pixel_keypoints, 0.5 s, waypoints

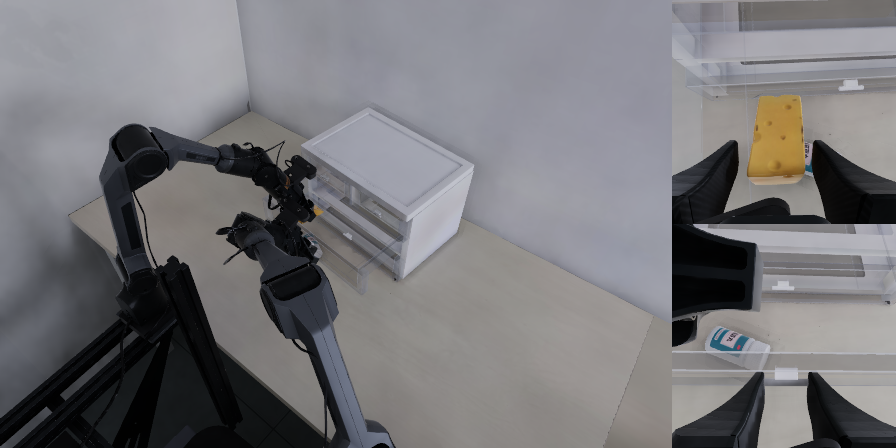R -68 53 1117, 50 18 85, 69 51 -52, 28. L -82 -35 1192, 35 39 85, 64 56 -52, 51. Camera 951, 0 -69 -72

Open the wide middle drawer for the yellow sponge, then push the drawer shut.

R441522500467528497476540503 L435406469468454470449429474
